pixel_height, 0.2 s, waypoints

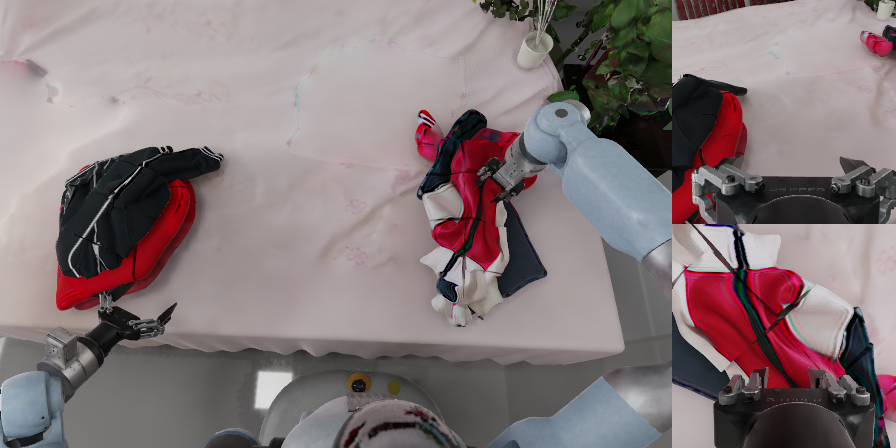R 348 931 427, -8 99 8, -68 -11 72, 45. L -378 911 190, 35 60 72, 90 0 -43, 104. Camera 1127, 0 94 35, 100 0 0

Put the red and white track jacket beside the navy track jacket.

R484195188500500500499
